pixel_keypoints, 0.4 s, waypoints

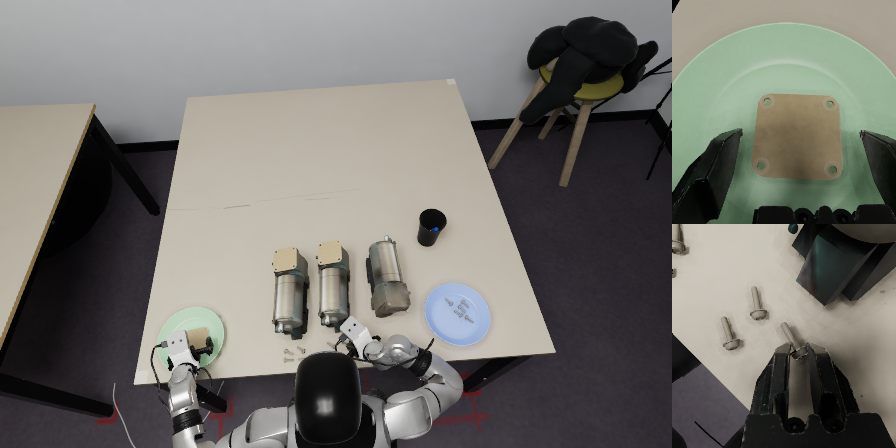R 39 333 1134, -41 9 91, 68 -63 37, 10. L -397 331 1138, -17 -31 93, 97 -22 10, 81. Camera 1174, -2 -52 -85

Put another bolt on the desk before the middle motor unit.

R530691510507683510511675507 L351718500378669500339684500
